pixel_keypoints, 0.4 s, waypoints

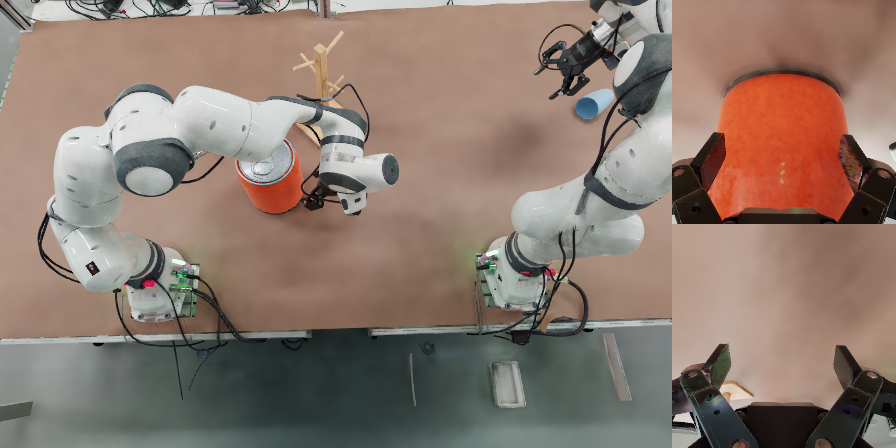R 613 -407 1122, -44 41 80, 36 90 -26, 84. L -84 -107 1132, -60 4 80, -34 89 -30, 83. Camera 1137, -2 -32 -95

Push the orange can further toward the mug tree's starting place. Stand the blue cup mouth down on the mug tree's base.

R768237515720268516742306513 L500446530470476525482429527
